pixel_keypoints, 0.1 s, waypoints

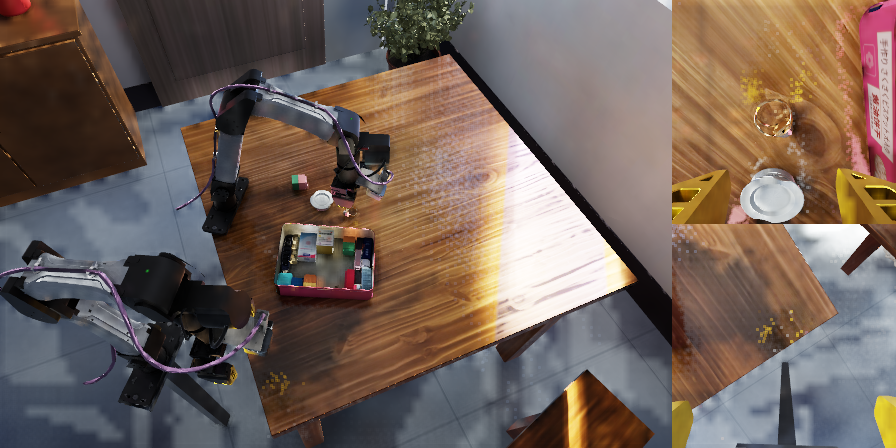R -175 223 836, 34 56 75, -18 83 -53, 93. L 38 -76 1229, 6 58 81, -32 78 -53, 54. Camera 1084, -1 -54 -84

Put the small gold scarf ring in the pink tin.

R368642500415637502396730499 L514416514511477513520443515
